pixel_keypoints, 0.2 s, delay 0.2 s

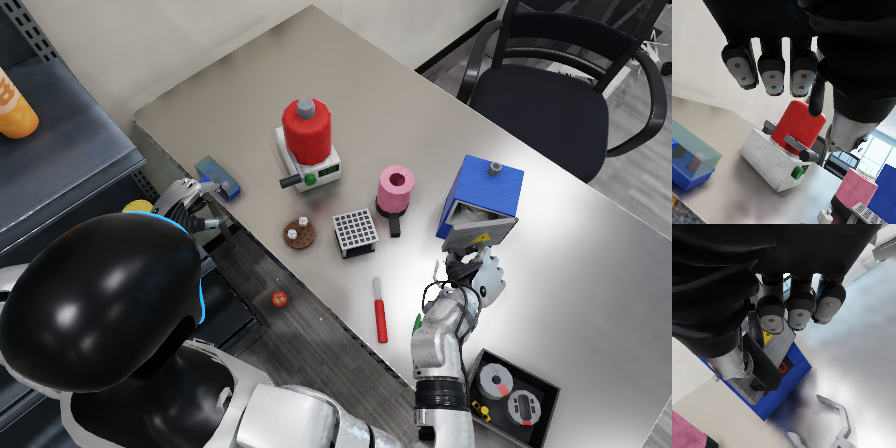R 208 51 729, -33 -49 81, -93 34 -17, 16, tips 14 -88 135, 13 -118 133, 15 -88 86, 26 -92 78, 38 -100 70. L -194 -26 733, 85 15 50, 14 -99 7, 31, tips 5 82 131, 5 130 131, 11 95 81, 26 99 78, 41 102 69. Camera 781, 0 -45 -89

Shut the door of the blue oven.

R657600509624530508608537510i500500500l500500500 L312458500389453500385501500t500500500i500499500
